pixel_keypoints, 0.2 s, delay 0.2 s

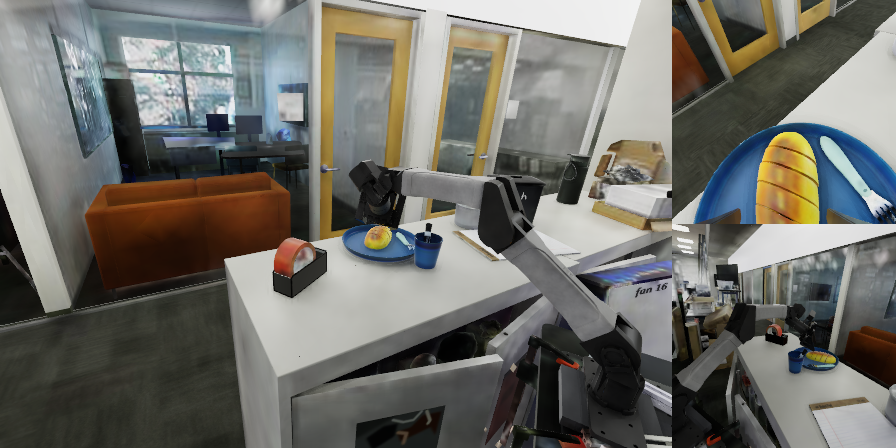R 126 3 977, 19 16 97, 94 25 -23, 74. Camera 434, 2 -93 -37

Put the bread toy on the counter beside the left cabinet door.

R537495505526500504555512504
